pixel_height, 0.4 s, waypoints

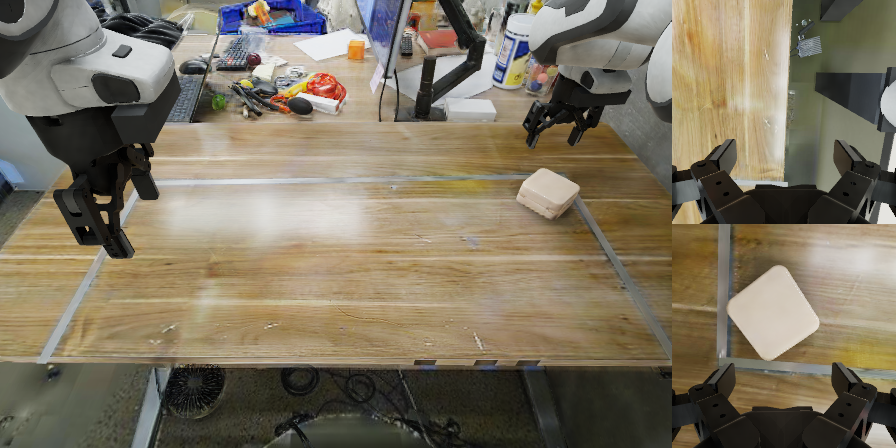R 457 492 714, 0 100 0, -99 0 -10, 85. L -226 316 312, 1 100 -1, 3 -1 -100, 85. Camera 626, -1 72 70, 100 1 0

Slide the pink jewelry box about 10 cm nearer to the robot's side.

R551147120500505500500
